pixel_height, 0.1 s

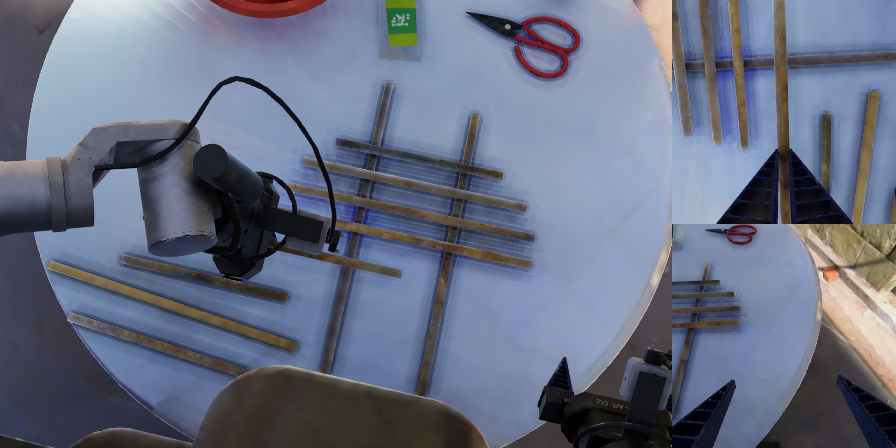R 316 1012 42, 15 71 69, 98 0 -21, 103. L -82 1074 206, 31 95 -3, -23 4 -97, 11. Camera 1143, 0 98 21, 100 0 0

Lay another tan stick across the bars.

R610373131500500500501 L298246068501500500489
